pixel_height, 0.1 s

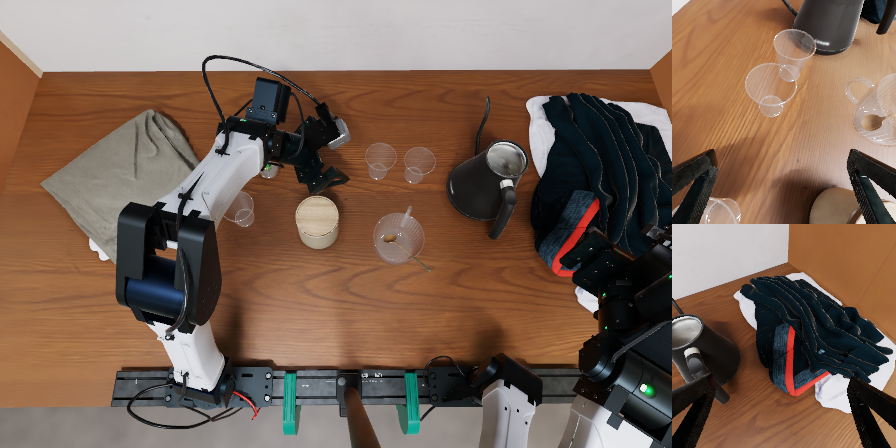R 419 516 139, 50 50 71, 81 0 -58, 95. L 4 656 368, 74 65 17, 29 -8 -95, 94. Camera 786, 0 94 33, 100 0 0

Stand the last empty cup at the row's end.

R621252269500500500501 L307151193512505508501
